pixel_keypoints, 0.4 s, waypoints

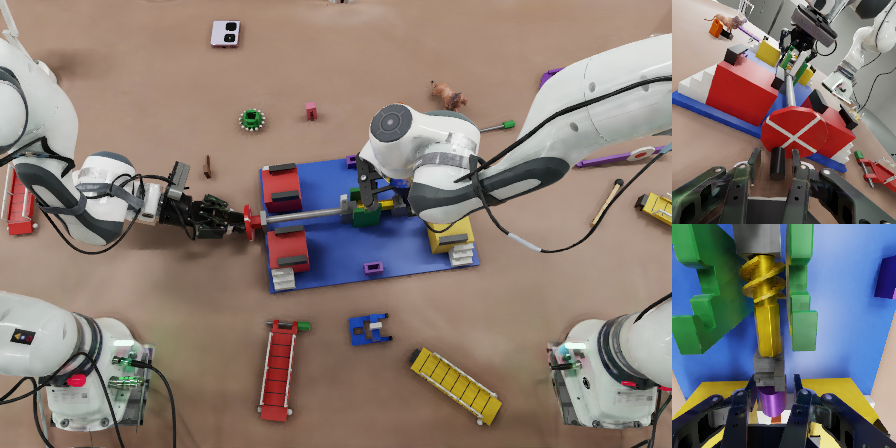R 174 -57 1057, 25 30 92, -13 -93 34, 42. L -222 0 1066, 93 22 30, 11 61 -78, 37. Camera 1027, -1 -35 -94

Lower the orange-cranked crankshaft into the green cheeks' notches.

R571435500580482500575449499 L349485501402514502403491502
